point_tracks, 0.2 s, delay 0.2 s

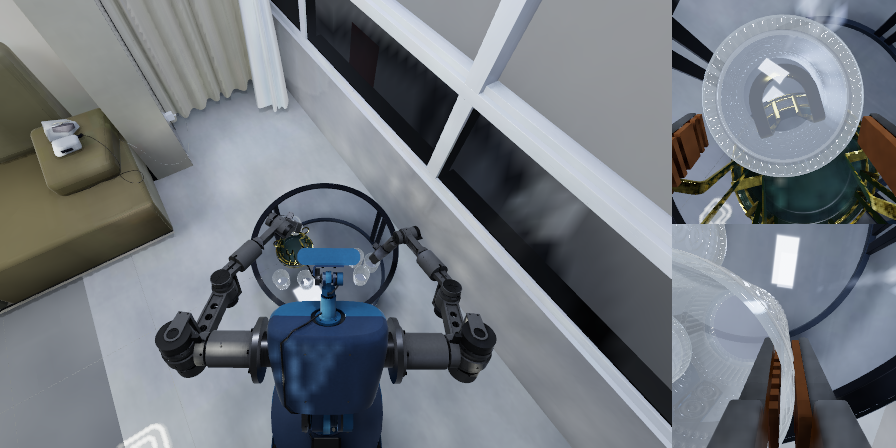R 206 164 1530, -17 37 91, 77 -53 35, 4. L -216 3 1495, 13 7 99, 94 31 -14, 68. Camera 1500, 2 -47 -88
0: (384.9, 249.9, 1.420)
1: (375.6, 258.4, 1.526)
2: (379.2, 255.6, 1.535)
10: (284.3, 222.8, 1.376)
11: (299.9, 227.5, 1.488)
12: (283.2, 221.8, 1.501)

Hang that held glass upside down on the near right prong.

0: (385.3, 249.1, 1.412)
1: (376.2, 257.4, 1.518)
2: (379.1, 255.1, 1.525)
10: (284.0, 222.3, 1.370)
11: (299.6, 227.1, 1.483)
12: (282.9, 221.4, 1.495)
